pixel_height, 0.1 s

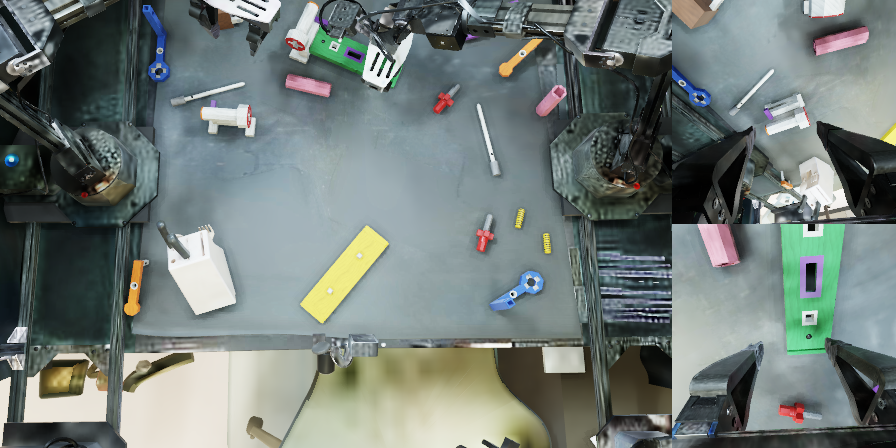R 77 990 482, -13 99 8, 41 -2 91, 63. L -177 861 471, -6 99 -14, 90 -1 -44, 62. Camera 1039, -1 98 18, 100 1 0

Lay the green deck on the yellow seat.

R369051067498500498500 L232034185499496502500
